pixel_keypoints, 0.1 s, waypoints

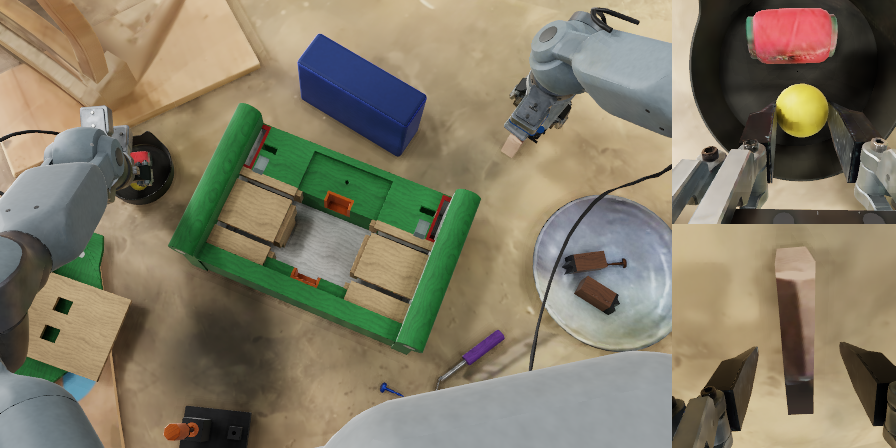R 350 -193 1227, 12 10 99, -80 -58 16, 55. L -359 -78 1255, -3 3 100, 99 -10 4, 31. Camera 1221, 0 -27 -96

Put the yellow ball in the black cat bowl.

R707310500715357499677319500 L286425500322433500287438500
